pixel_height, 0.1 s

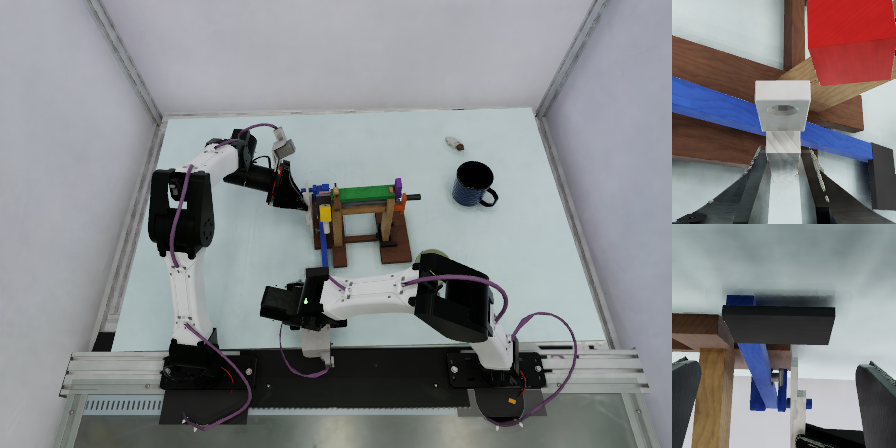R -68 918 369, -2 89 46, -100 1 -7, 71. L -101 869 562, 95 28 -11, 7 -55 -83, 11. Camera 961, -2 87 50, 100 3 0

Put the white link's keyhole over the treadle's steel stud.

R318285043500500500501 L305204094501500500489
